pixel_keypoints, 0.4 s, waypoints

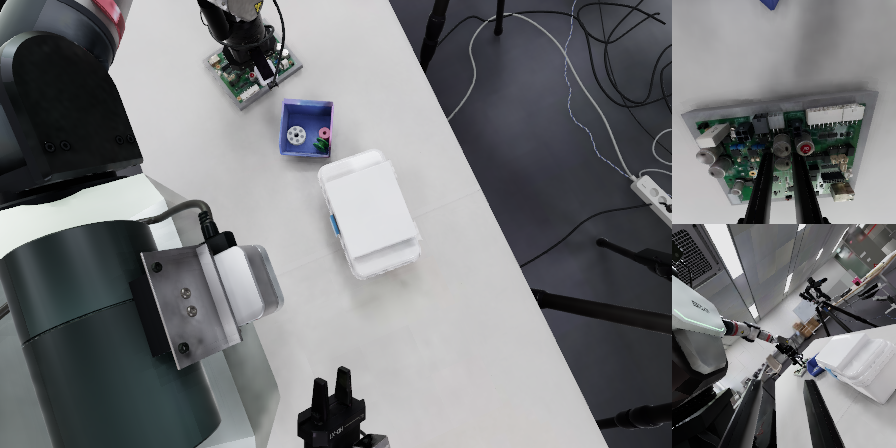R -7 248 626, 1 -99 -10, 68 -7 73, 42. L -196 -392 953, 0 15 99, -86 51 -8, 18. Camera 918, 0 -15 -99

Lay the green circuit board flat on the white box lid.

R495837500481744497510721503 L418175369424241384432240382
